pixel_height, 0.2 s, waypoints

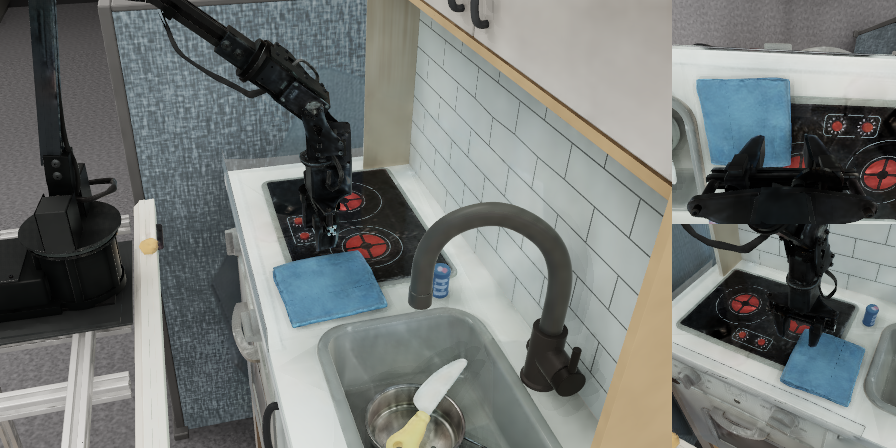R -18 434 655, 1 100 1, -29 0 96, 36. Camera 553, 0 54 84, 100 0 0

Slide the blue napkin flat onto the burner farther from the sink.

R319247095500500499500
